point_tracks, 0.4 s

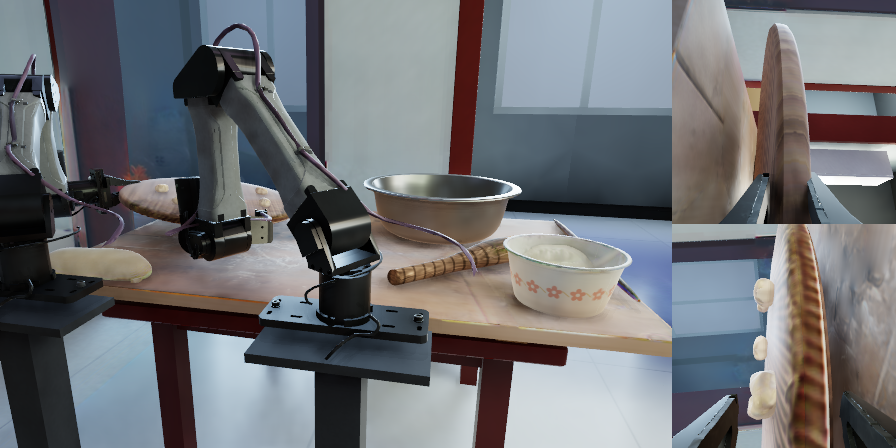R -207 -10 947, 13 -18 98, -3 98 18, 49. L -485 -89 1123, 80 -17 58, -4 -97 -22, 16. Camera 294, 0 -97 -26
0: (211.6, 230.0, 0.829)
1: (234.3, 202.0, 0.940)
2: (234.6, 235.6, 0.953)
10: (79.6, 193.4, 1.053)
11: (134.1, 179.6, 1.119)
12: (136.2, 194.6, 1.127)

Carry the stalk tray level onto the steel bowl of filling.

0: (213.0, 230.5, 0.833)
1: (235.1, 215.0, 0.949)
2: (235.3, 224.6, 0.952)
10: (79.6, 193.3, 1.052)
11: (134.5, 182.8, 1.121)
12: (135.6, 191.0, 1.125)
